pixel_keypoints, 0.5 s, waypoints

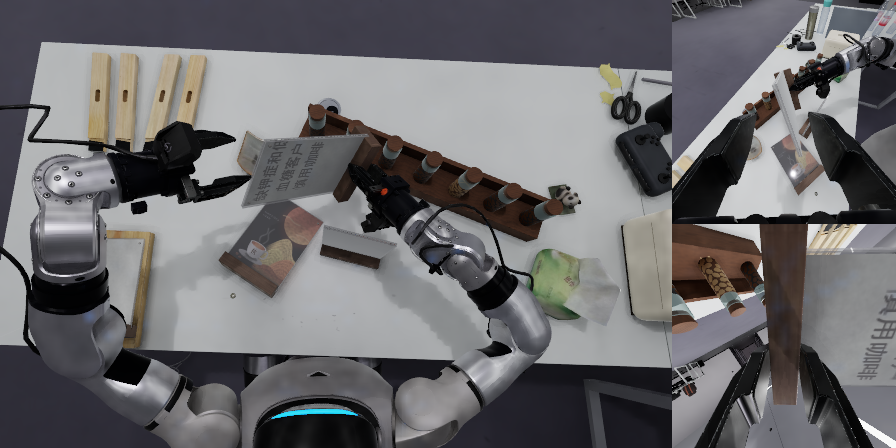R 38 -92 643, -56 -65 51, -76 18 -62, 23. L -127 -81 492, 77 -25 59, 41 90 -15, 51. Camera 849, 5 -20 -98

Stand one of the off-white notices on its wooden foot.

R571483487527408471518411493 L317407487429422481405357503
